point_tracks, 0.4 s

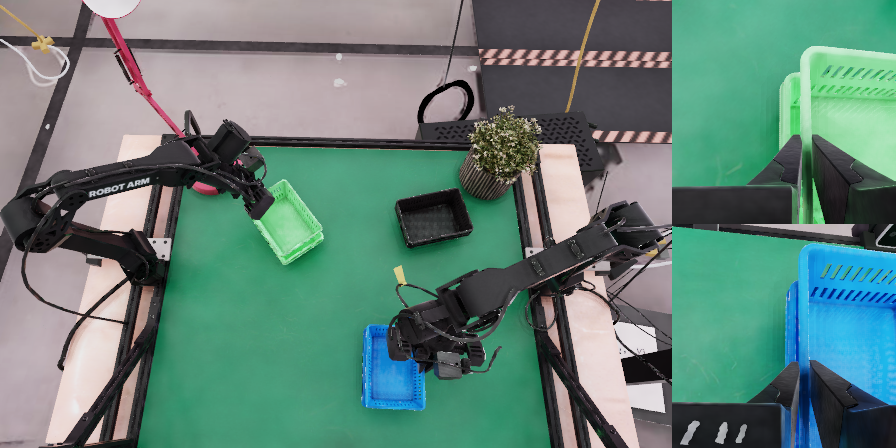R 168 278 852, -19 78 60, -98 -11 -16, 5. L -161 -71 998, 53 20 83, 57 65 -51, 5. Camera 1004, 0 -38 -92
0: (443.7, 328.2, 0.780)
1: (429.0, 367.8, 0.854)
2: (416.6, 367.0, 0.850)
10: (226.3, 178.0, 0.899)
11: (267.7, 196.3, 0.992)
12: (262.4, 189.6, 1.005)

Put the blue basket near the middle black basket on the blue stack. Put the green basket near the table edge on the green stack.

0: (440.6, 330.5, 0.804)
1: (434.2, 369.3, 0.880)
2: (407.4, 367.6, 0.872)
10: (229.1, 183.2, 0.922)
11: (272.5, 205.1, 1.007)
12: (260.9, 190.3, 1.036)
